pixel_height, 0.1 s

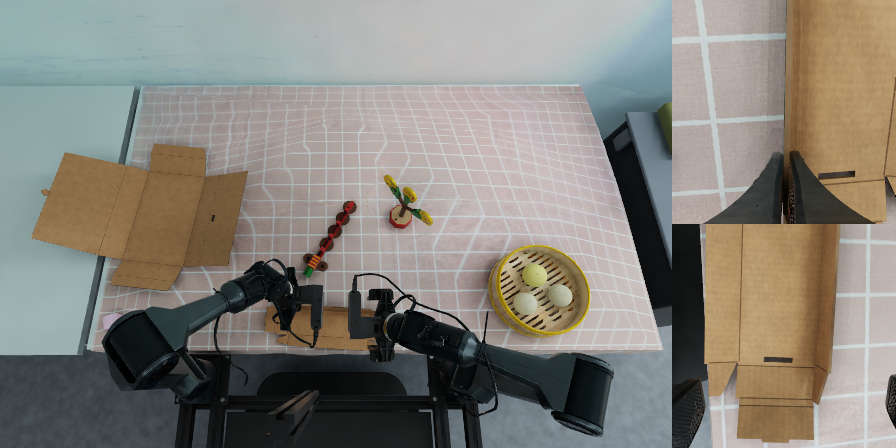R 80 930 105, -26 95 18, 0 -19 98, 99. L -102 983 153, 15 99 -6, -6 -5 -100, 2. Camera 1016, 0 94 35, 100 0 0

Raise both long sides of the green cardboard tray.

R373323086500500500500 L296304036526495498498
